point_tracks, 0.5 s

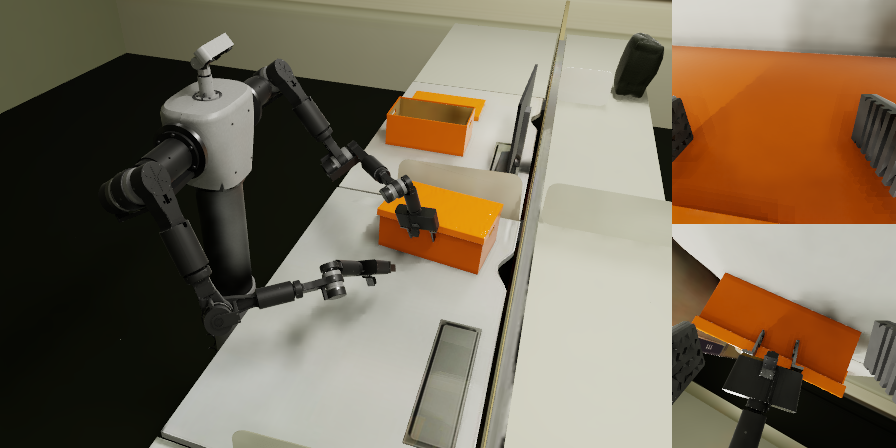R 151 149 1954, 60 8 79, -80 11 59, 80. L 318 43 2179, 28 64 72, -87 -14 47, 80. Camera 1380, 0 -83 -56
0: (360.9, 268.4, 1.859)
1: (394.5, 267.9, 1.924)
2: (369.0, 270.0, 1.984)
10: (416.3, 214.5, 2.093)
11: (409.7, 233.6, 2.203)
12: (435.2, 237.7, 2.156)

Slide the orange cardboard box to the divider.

0: (360.9, 268.4, 1.859)
1: (394.5, 268.0, 1.924)
2: (369.1, 270.0, 1.983)
10: (421.1, 210.8, 2.114)
11: (414.3, 229.8, 2.223)
12: (439.4, 233.8, 2.177)
